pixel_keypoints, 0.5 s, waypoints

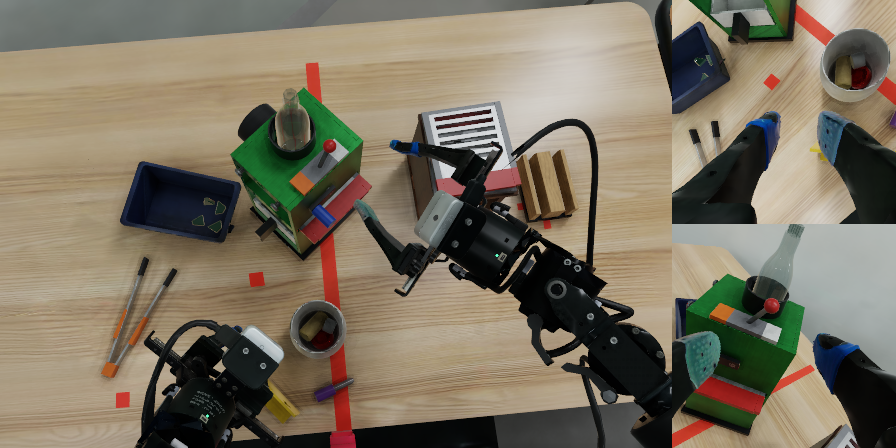R 42 -48 581, -79 -54 28, 52 -84 -14, 59. L -99 131 649, 24 -41 88, 75 65 10, 25. Camera 813, 0 -26 -96

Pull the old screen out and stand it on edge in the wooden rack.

R624611554535508577554461546 L333798520401672494382634469
